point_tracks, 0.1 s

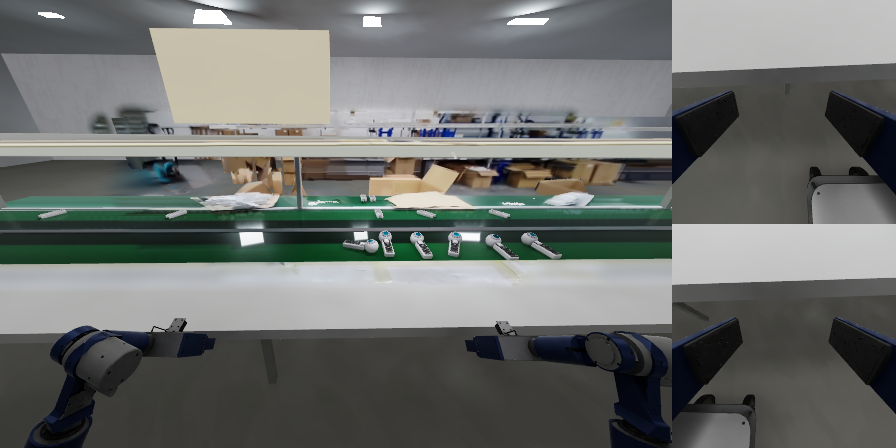R 401 323 601, 2 45 89, 100 0 -2, 86. L -381 320 608, 1 46 89, 100 2 -2, 86. Base. Camera 574, 0 -91 -42
0: (519.4, 347.5, 0.494)
1: (467.3, 345.7, 0.602)
2: (507.8, 346.3, 0.600)
10: (163.0, 343.8, 0.502)
11: (213.3, 343.8, 0.607)
12: (174.2, 342.8, 0.609)
base: (0.000, 0.000, 0.000)

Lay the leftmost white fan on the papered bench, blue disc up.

0: (521.6, 343.2, 0.488)
1: (468.6, 342.1, 0.597)
2: (509.5, 342.7, 0.594)
10: (161.0, 339.4, 0.496)
11: (212.2, 340.2, 0.601)
12: (172.7, 339.1, 0.603)
